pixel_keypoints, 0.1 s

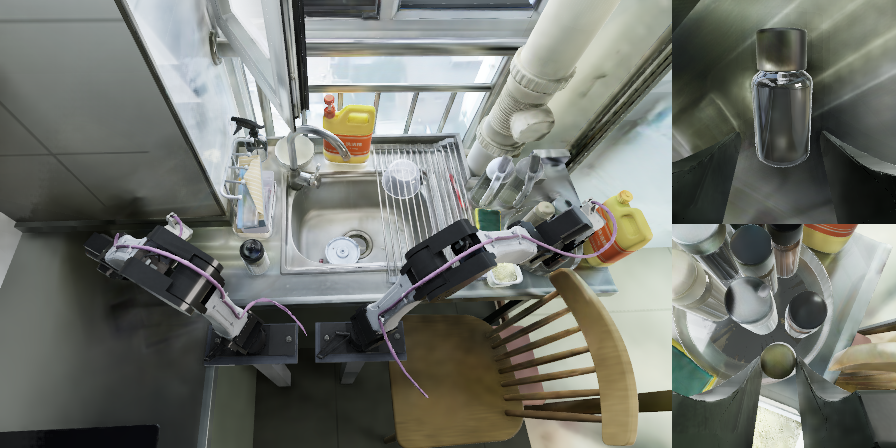R 540 59 942, 70 -2 71, 46 78 -42, 29. L -450 114 991, 11 -4 99, 81 58 -6, 70. Camera 962, 2 -48 -88

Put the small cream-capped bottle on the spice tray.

R696540500708530493713539506 L306573503349578502321545503
